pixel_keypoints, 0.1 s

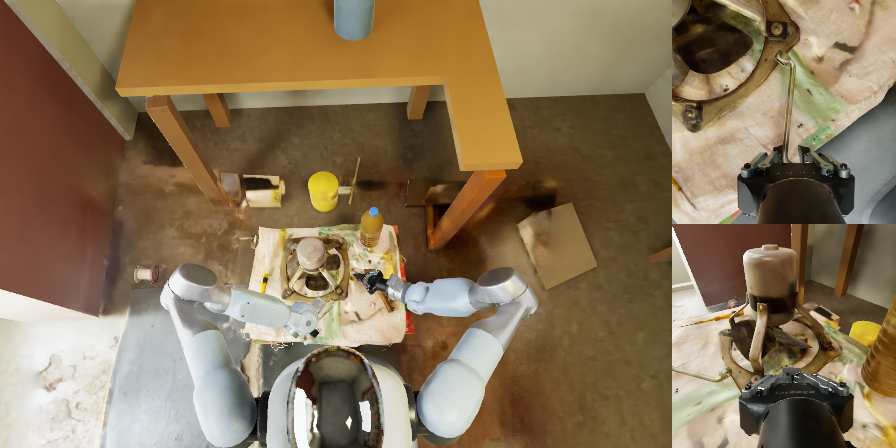R 70 196 1456, -71 -16 69, 51 -79 34, 0. L -98 398 1421, 2 39 92, 75 61 -27, 24. Camera 1503, -1 -39 -92

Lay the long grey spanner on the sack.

R542589500517579500519573500 L471649503474658505472652501
